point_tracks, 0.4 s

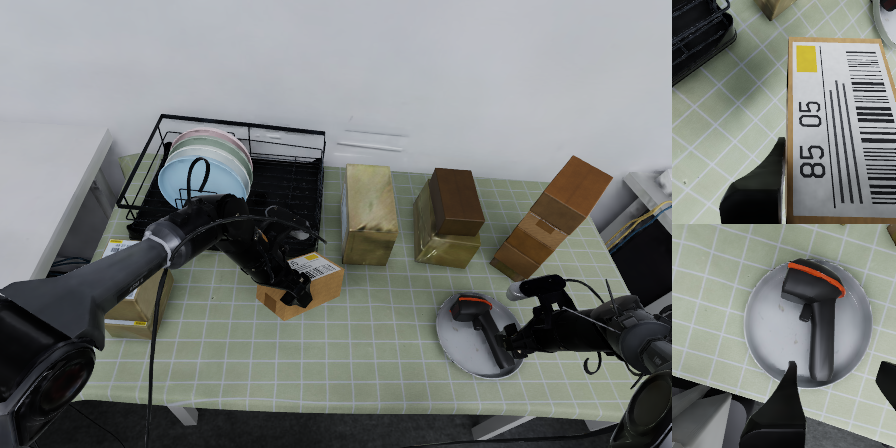R 326 198 715, -21 31 93, 95 -16 28, 70. L -81 110 689, 34 56 76, 71 38 -59, 78. Camera 765, 11 -61 -79
0: (569.3, 330.1, 0.604)
1: (497.4, 340.9, 0.703)
2: (539.1, 328.7, 0.728)
10: (254.8, 252.6, 0.598)
11: (308.2, 301.7, 0.660)
12: (271.5, 274.8, 0.718)

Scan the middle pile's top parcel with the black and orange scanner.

0: (565.3, 332.7, 0.616)
1: (495.9, 343.2, 0.716)
2: (537.0, 331.1, 0.740)
10: (257.1, 265.8, 0.607)
11: (289.1, 311.4, 0.686)
12: (273.2, 288.4, 0.719)
